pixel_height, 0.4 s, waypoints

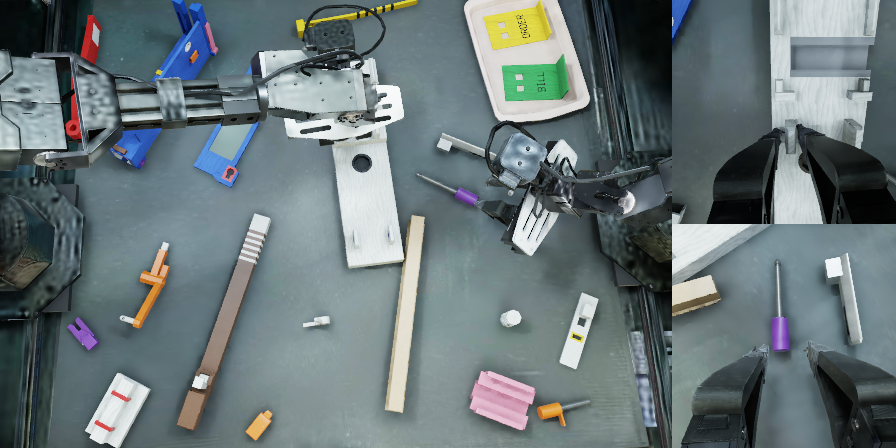R 205 828 250, -57 76 31, 47 -1 88, 26. L 2 819 342, -4 97 25, 98 -1 17, 8. Camera 874, -1 97 24, 100 1 0

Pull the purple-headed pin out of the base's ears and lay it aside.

R486196048499499500499 L340126053501498500492
